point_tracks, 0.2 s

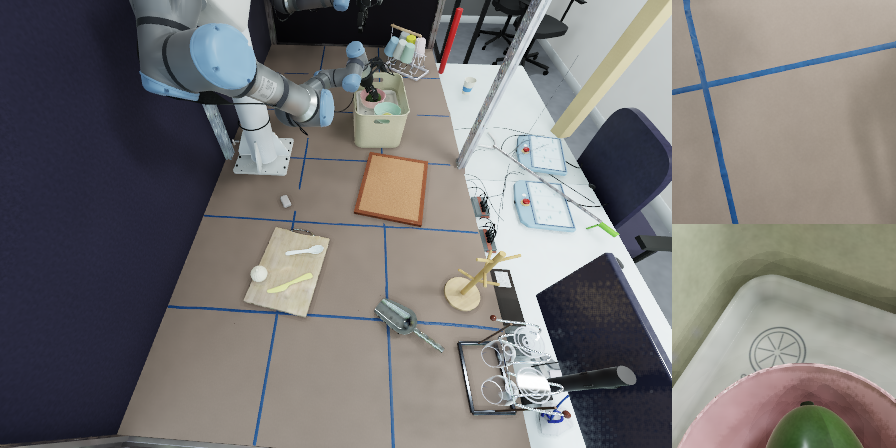R 190 -677 1507, 35 24 90, 46 80 -39, 75. L 145 -1077 1587, 0 55 83, -27 80 -53, 87. Camera 1037, 0 -56 -83
0: (366.2, 79.8, 1.399)
1: (367.6, 90.1, 1.526)
2: (376.8, 101.3, 1.489)
10: (363.7, 4.0, 1.487)
11: (359.9, 34.2, 1.558)
12: (364.1, 25.7, 1.616)

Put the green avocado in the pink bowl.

0: (366.5, 77.6, 1.389)
1: (367.8, 88.1, 1.516)
2: (377.1, 99.3, 1.479)
10: (363.7, 4.0, 1.487)
11: (359.9, 34.2, 1.558)
12: (364.2, 25.6, 1.616)
